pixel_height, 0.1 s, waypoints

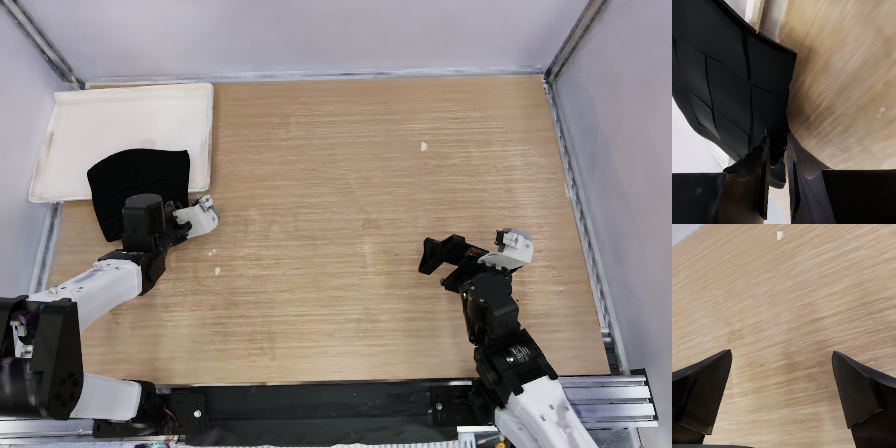R 204 799 271, 1 35 94, 90 40 -16, 93. L -390 885 368, -13 70 71, 35 70 -62, 13. Camera 918, -1 93 38, 100 1 0

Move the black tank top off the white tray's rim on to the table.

R453250120 L148212104437499479487
